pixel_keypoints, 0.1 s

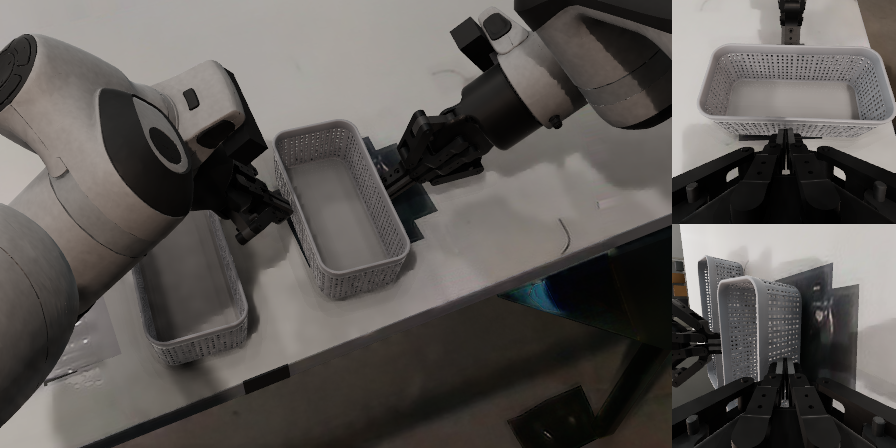R 60 -43 1003, -77 54 34, 54 28 79, 1. L -61 -16 968, 54 28 80, 38 77 -52, 1. Camera 859, 0 -55 -84

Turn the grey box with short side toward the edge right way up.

R658335499558436500567444497 L360433505441501506435481503
